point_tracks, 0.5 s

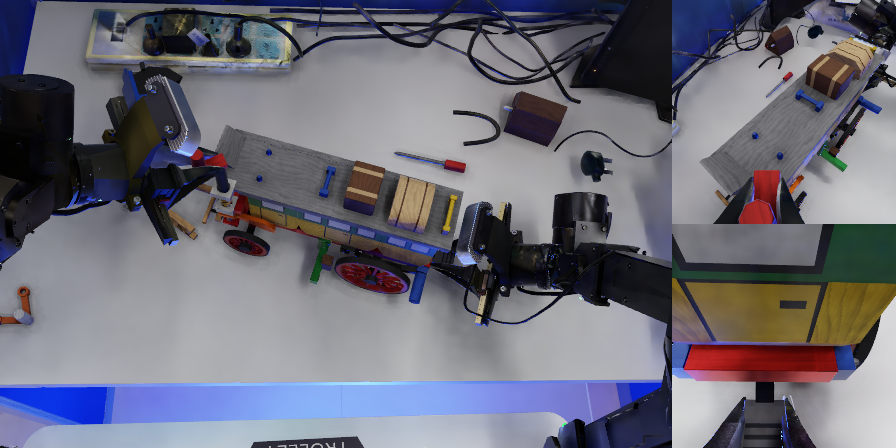R 138 45 872, -86 -6 50, 28 -88 38, 22. L -135 -63 695, 76 -13 63, 41 86 -31, 16. Camera 856, 6 -38 -92
0: (531.6, 265.8, 0.812)
1: (436.6, 272.3, 0.864)
2: (443.5, 243.8, 0.880)
10: (96.2, 173.6, 0.619)
11: (214.7, 178.2, 0.690)
12: (202.9, 150.3, 0.701)

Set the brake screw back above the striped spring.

0: (531.6, 265.8, 0.812)
1: (438.4, 264.6, 0.868)
2: (441.7, 251.0, 0.876)
10: (99.6, 177.9, 0.629)
11: (213.4, 175.9, 0.702)
12: (206.9, 160.4, 0.709)
